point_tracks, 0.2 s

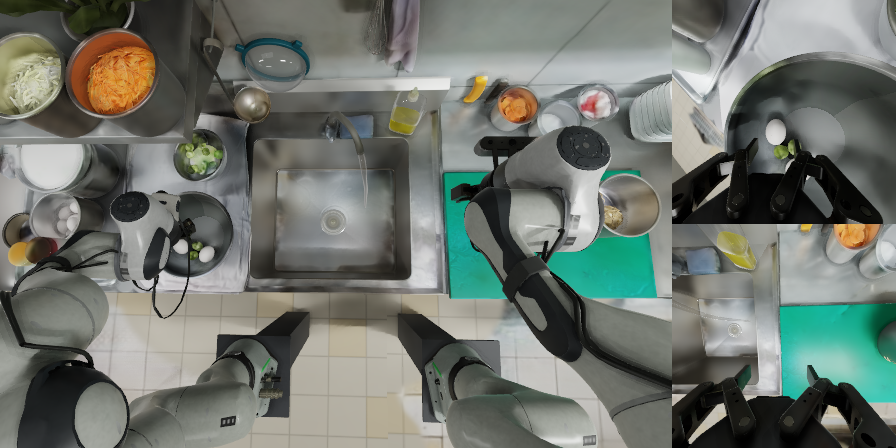R 339 -59 775, 4 12 99, 100 1 -4, 88. L -472 58 960, -18 25 95, 75 -58 30, 60. Camera 1018, -5 -12 -99
0: (499.3, 187.9, 0.656)
1: (453.7, 199.4, 0.778)
2: (499.0, 199.5, 0.773)
10: (165.8, 234.3, 0.846)
11: (190.5, 235.3, 0.972)
12: (166.4, 251.3, 0.948)

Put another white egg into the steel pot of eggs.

0: (499.3, 187.8, 0.656)
1: (453.6, 199.3, 0.778)
2: (498.9, 199.5, 0.773)
10: (166.9, 234.4, 0.856)
11: (191.3, 234.8, 0.982)
12: (167.8, 250.9, 0.959)
